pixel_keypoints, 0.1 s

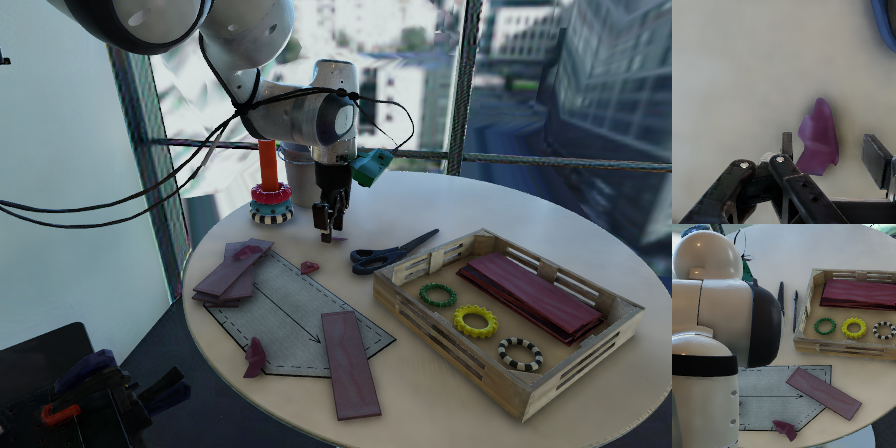R -7 18 895, -1 88 48, -39 44 -81, 53. Camera 463, -1 -88 -47

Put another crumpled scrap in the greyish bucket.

R498441508505508503492528510
